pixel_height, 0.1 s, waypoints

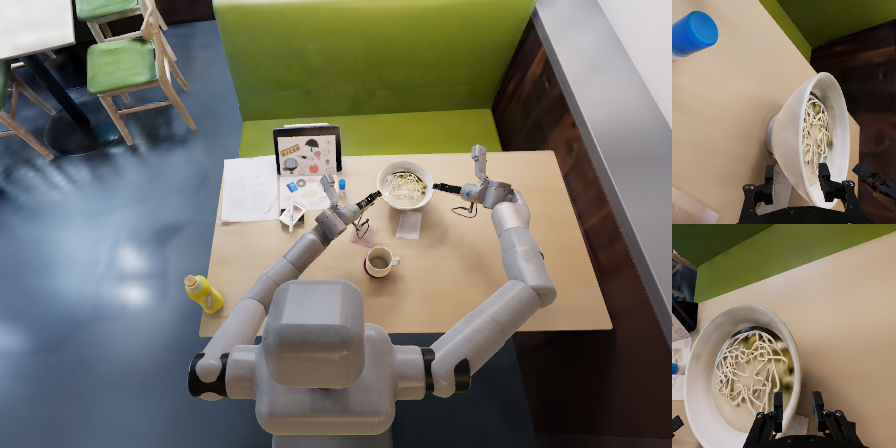R 355 1112 716, -39 71 58, 88 47 1, 29. L 126 1124 679, 57 51 65, 51 -83 21, 43. Camera 1238, 0 89 46, 100 0 0

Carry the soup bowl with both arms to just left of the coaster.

R439188123500500500502 L375199111500500501501
